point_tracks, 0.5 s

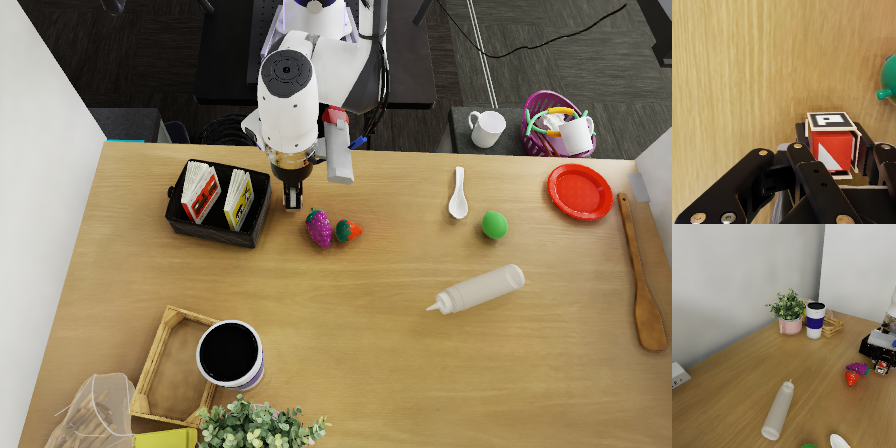R -84 -52 919, -5 44 89, 5 90 -44, 35. Camera 828, 5 -44 -90
0: (292.1, 164.5, 0.811)
1: (293.9, 186.2, 0.931)
2: (294.3, 210.3, 0.906)

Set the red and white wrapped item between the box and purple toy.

0: (291.2, 164.6, 0.816)
1: (293.0, 181.7, 0.940)
2: (293.8, 214.5, 0.907)
